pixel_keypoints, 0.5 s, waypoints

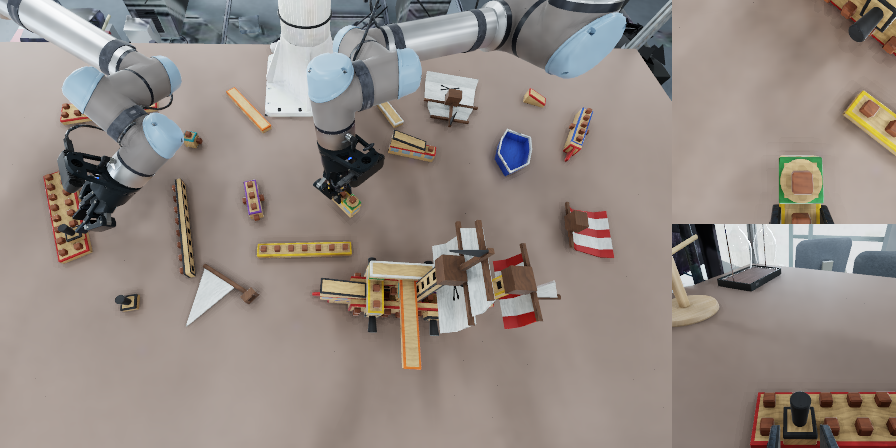R -569 -4 685, -77 57 29, -47 -81 34, 34. L 16 -71 744, 9 55 83, -74 60 -32, 31. Camera 704, 5 -42 -91

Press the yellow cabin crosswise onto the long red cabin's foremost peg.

R303428420307506475285483455 L545358455542418475543408465
